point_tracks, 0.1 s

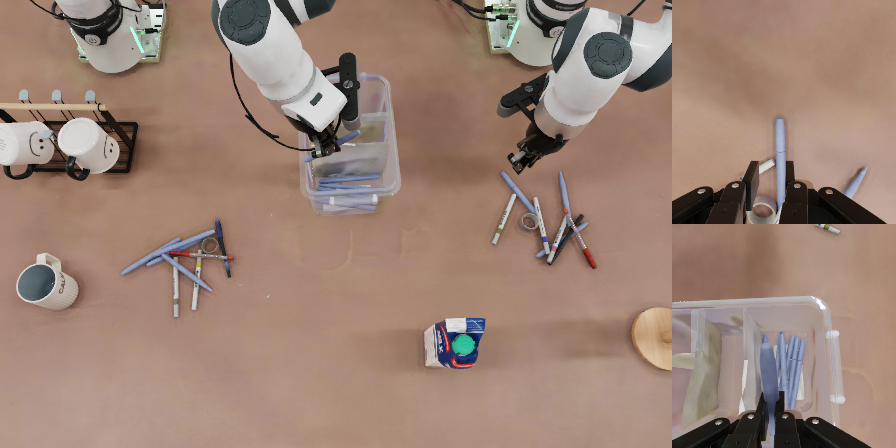R -5 -148 944, 31 31 90, 3 94 -34, 9. L 393 -125 1060, 1 34 94, 86 -48 17, 25. Camera 1059, -2 -35 -94
0: (310.1, 111.6, 0.837)
1: (332.9, 137.8, 0.949)
2: (333.4, 151.5, 0.939)
10: (546.0, 135.6, 0.947)
11: (532.5, 159.5, 1.064)
12: (515.3, 169.5, 1.056)

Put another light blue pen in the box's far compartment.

0: (313.3, 129.0, 0.868)
1: (345.1, 151.9, 0.972)
2: (345.7, 161.3, 0.965)
10: (529.6, 139.3, 1.004)
11: (519.1, 162.2, 1.120)
12: (502.7, 172.0, 1.112)
